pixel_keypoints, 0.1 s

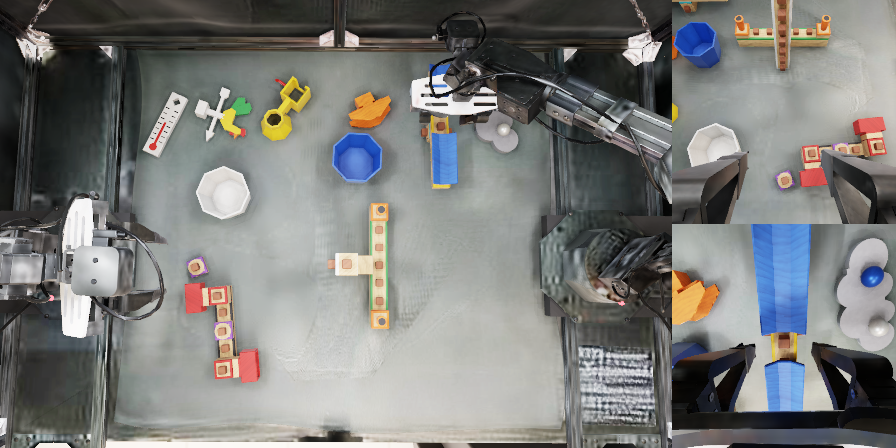R 192 -184 805, -1 10 100, 100 1 0, 55. L -230 54 590, 57 8 81, 0 100 -9, 55. Camera 864, 1 -10 -100

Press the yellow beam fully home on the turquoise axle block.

R623316537583351532627352532 L226561500323604501325522500
